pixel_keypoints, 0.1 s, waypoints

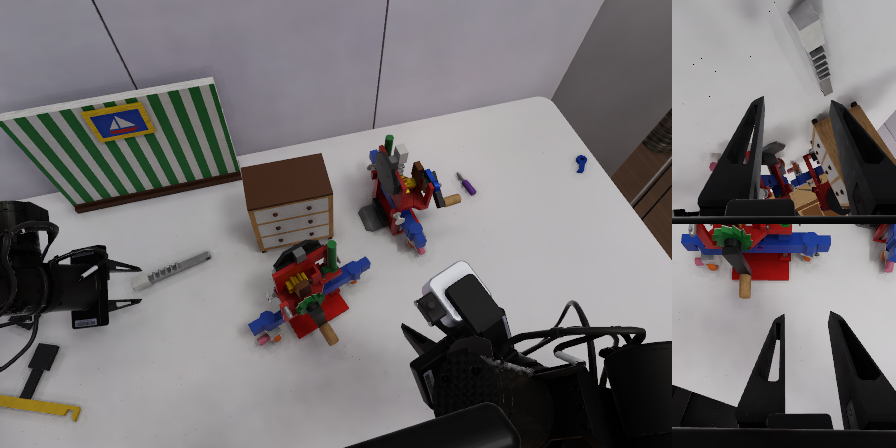R 91 109 479, -41 -21 89, 84 -46 28, 26. L -301 92 648, 36 11 93, -13 -98 16, 40. Camera 663, 0 -52 -85

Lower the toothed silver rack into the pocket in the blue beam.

R663732500564665498601630501 L210579537282560535290617518
